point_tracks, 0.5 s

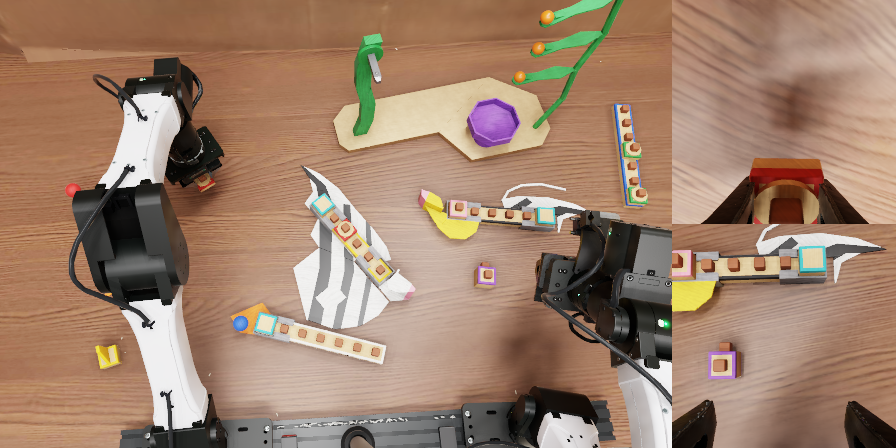R 332 68 732, 6 -16 99, 99 11 -4, 63. L -248 -87 923, 1 37 93, 82 -53 21, 30. Camera 888, 0 -34 -94
0: (600.2, 295.3, 0.614)
1: (533.9, 267.5, 0.734)
2: (591.4, 274.0, 0.730)
10: (182.7, 143.1, 0.812)
11: (213.5, 170.3, 0.928)
12: (189.5, 184.1, 0.918)

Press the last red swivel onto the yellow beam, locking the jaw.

0: (600.2, 295.4, 0.614)
1: (533.8, 267.4, 0.734)
2: (591.6, 274.0, 0.730)
10: (205.5, 133.9, 0.725)
11: (228.4, 166.0, 0.840)
12: (218.2, 172.4, 0.836)
